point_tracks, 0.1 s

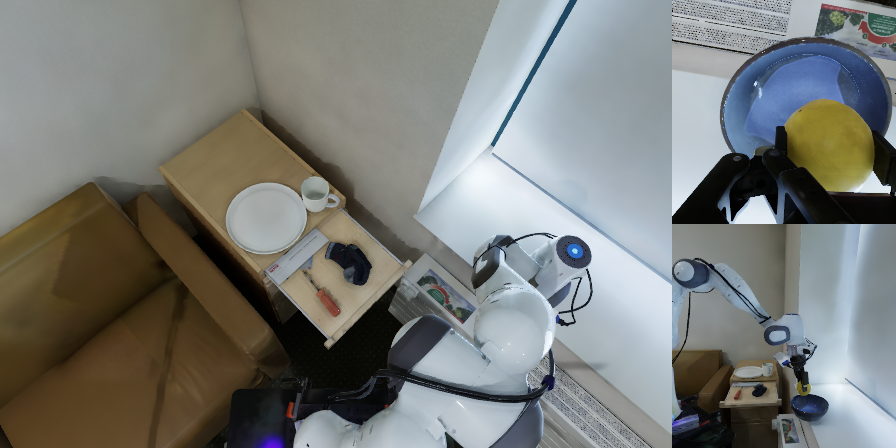R 488 160 1156, 8 31 95, -79 -56 25, 61. Camera 1290, 2 -44 -90
0: (534.1, 274.8, 1.042)
1: (532.1, 292.7, 1.146)
2: (505.1, 274.9, 1.166)

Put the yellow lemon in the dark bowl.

0: (534.2, 274.4, 1.056)
1: (525.6, 287.8, 1.164)
2: (511.9, 278.8, 1.175)
